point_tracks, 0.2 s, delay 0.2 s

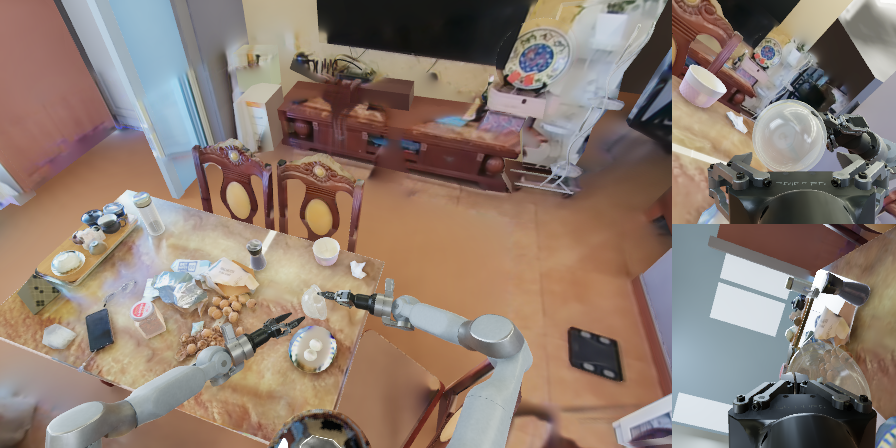R -54 233 1207, -96 -14 23, 15 46 88, 3. L -127 301 1198, 78 -37 51, 52 -8 -85, 101. Camera 1263, 1 -68 -73
0: (354.9, 300.3, 1.179)
1: (319.4, 292.6, 1.197)
2: (320.6, 294.5, 1.217)
10: (266.3, 333.4, 1.137)
11: (306.1, 317.1, 1.147)
12: (290.5, 312.3, 1.249)

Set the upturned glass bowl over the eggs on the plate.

0: (356.7, 300.1, 1.177)
1: (321.4, 290.9, 1.193)
2: (322.1, 292.9, 1.210)
10: (266.4, 330.2, 1.147)
11: (305.3, 313.6, 1.150)
12: (291.1, 308.3, 1.256)
